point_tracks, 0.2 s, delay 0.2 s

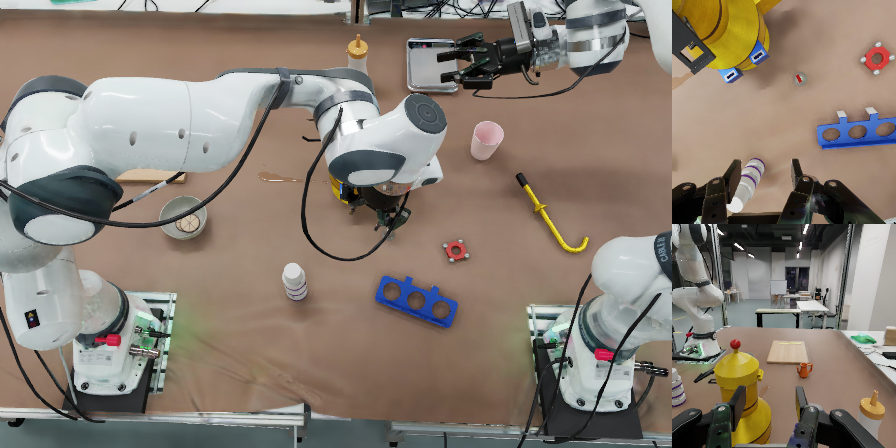R 229 -335 1094, -98 12 18, -4 -90 43, 51. L 61 -11 1031, -19 41 89, 85 52 -6, 52. Camera 1158, -1 -44 -90
0: (501.0, 57.2, 1.073)
1: (445.2, 80.4, 1.079)
2: (441.0, 54.8, 1.109)
10: (382.2, 191.1, 0.924)
11: (381.4, 228.0, 1.029)
12: (351.1, 209.3, 1.033)

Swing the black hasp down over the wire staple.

0: (500.0, 58.2, 1.082)
1: (445.0, 81.0, 1.084)
2: (440.4, 55.5, 1.116)
10: (376.7, 154.9, 0.934)
11: (382.4, 195.0, 1.037)
12: (348.7, 184.8, 1.039)
